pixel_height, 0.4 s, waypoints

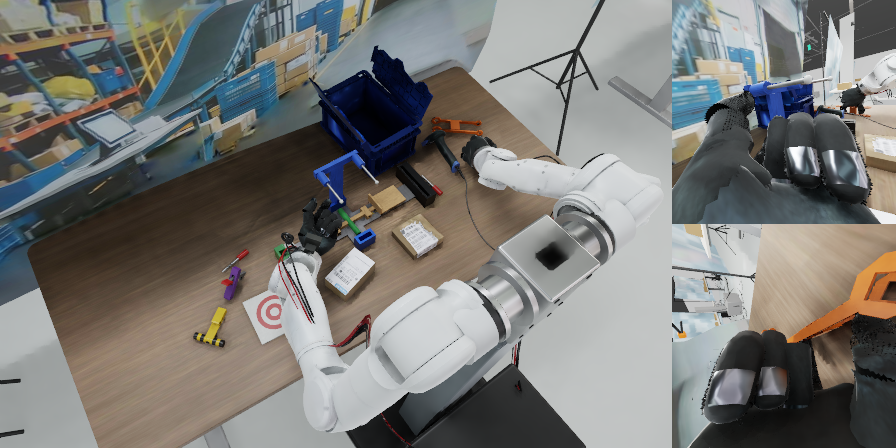R 472 1157 949, 48 87 13, 27 -1 -96, 54, tips -31 -109 194, -24 -182 195, -19 -128 102, 4 -122 105, 16 -120 95. L -33 1012 698, 1 -54 84, 60 68 43, 39, tips -24 109 195, -24 163 199, -21 118 118, -1 114 120, 10 115 110. Camera 1187, 0 85 53, 100 0 0

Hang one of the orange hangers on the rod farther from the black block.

R486164028500501500460t519489497i514517496 L323203175500500500503t501501500i501499500
